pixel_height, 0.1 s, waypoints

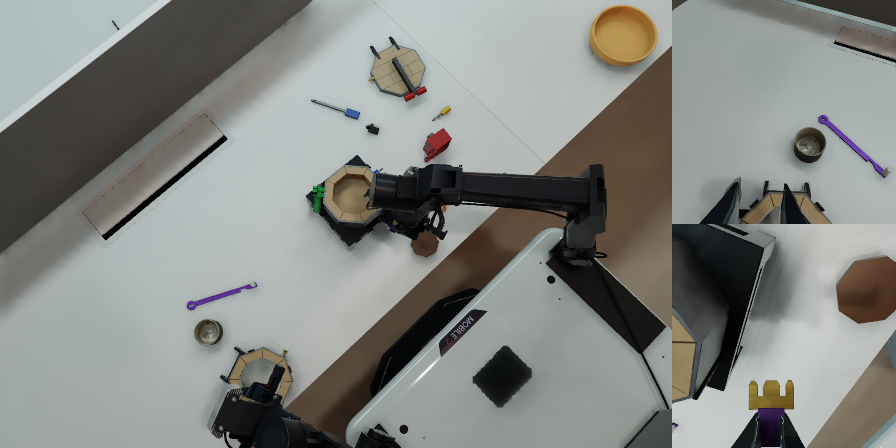R 99 1053 225, -18 98 -9, 86 11 -50, 13. L -204 955 -96, -79 50 34, 40 0 92, 24. Camera 1200, -2 98 22, 100 2 0

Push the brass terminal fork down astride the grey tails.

R392208168477507517487 L229397245500501499501
